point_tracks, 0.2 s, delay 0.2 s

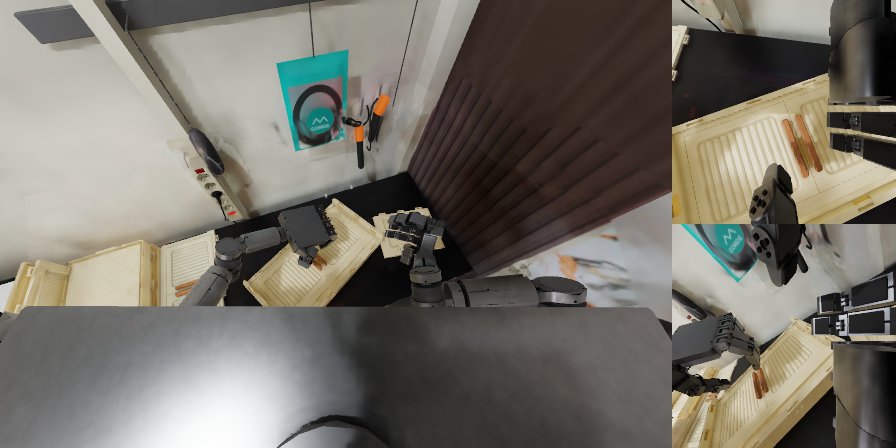R 183 7 734, -83 -38 41, -11 -61 -79, 50, tips -107 -44 148, -127 -97 150, -102 -113 151, -52 -80 38, -35 -101 38. L -96 93 792, -36 53 77, 29 -72 63, 76, tips -107 43 150, -140 123 147, -116 142 149, -47 84 40, -28 104 41. Base. Camera 906, -1 -48 -88
0: (429.3, 241.4, 0.685)
1: (391.5, 232.4, 0.762)
2: (393.4, 219.5, 0.706)
3: (-0.107, -0.044, 0.148)
4: (-0.127, -0.097, 0.150)
5: (-0.102, -0.113, 0.151)
6: (-0.052, -0.080, 0.038)
7: (-0.035, -0.101, 0.038)
10: (319.0, 233.6, 0.700)
11: (313.5, 240.1, 0.823)
12: (303.3, 261.8, 0.762)
13: (-0.107, 0.043, 0.150)
14: (-0.140, 0.123, 0.147)
15: (-0.116, 0.142, 0.149)
16: (-0.047, 0.084, 0.040)
17: (-0.028, 0.104, 0.041)
base: (0.000, 0.000, 0.000)

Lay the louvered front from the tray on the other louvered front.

0: (429.1, 241.5, 0.685)
1: (391.4, 232.3, 0.761)
2: (393.3, 219.6, 0.707)
5: (-0.102, -0.113, 0.152)
10: (320.2, 236.4, 0.717)
11: (314.3, 242.2, 0.839)
12: (304.6, 263.1, 0.781)
